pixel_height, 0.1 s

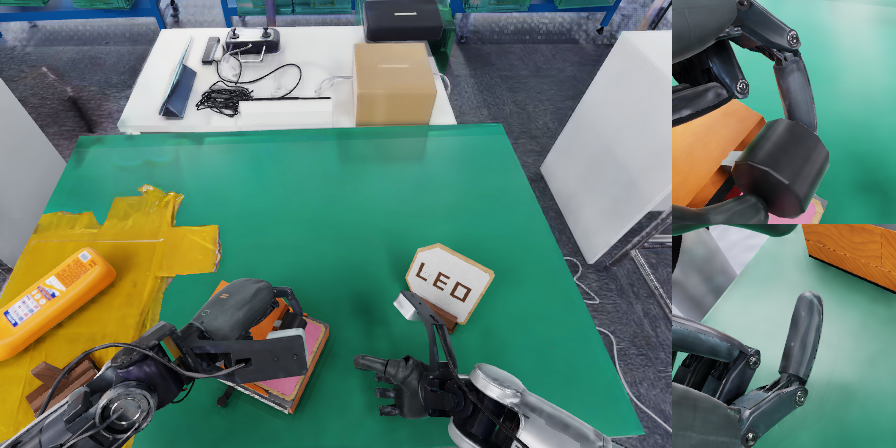R 44 657 192, -99 12 5, 13 98 14, 28, tips 76 129 61, 55 129 143, 33 95 74, 11 104 76, -11 113 68. L -60 534 207, 64 77 5, -40 39 -83, 28, tips 47 -127 87, 4 -135 149, -10 -96 73, -31 -98 75, -50 -97 68. Camera 734, 1 81 59, 100 -1 0

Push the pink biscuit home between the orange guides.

R360365076500500500505t500500500i500500500r500500500 L310345155504500511486t500500500i500501500m500500500l500500500
